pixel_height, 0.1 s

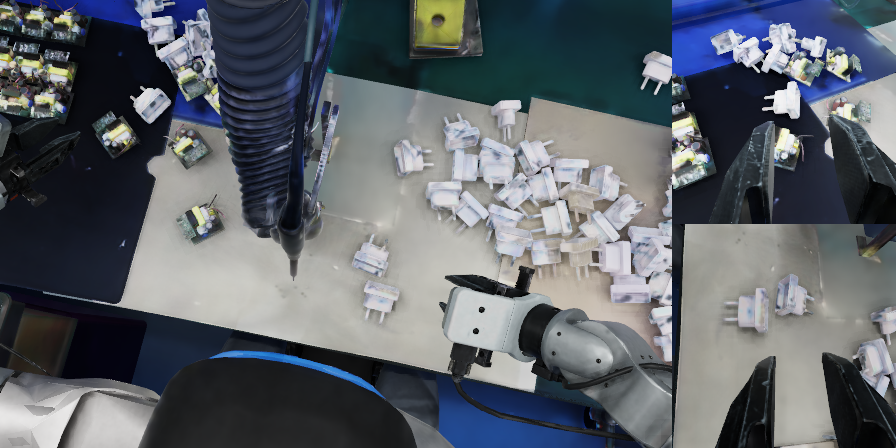R 123 604 50, -57 74 36, 25 -26 93, 23. L -308 594 230, 54 45 72, 80 -2 -59, 27. Camera 718, 0 98 21, 100 0 0

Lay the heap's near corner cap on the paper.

R453291115500501499501 L061132124500500500501
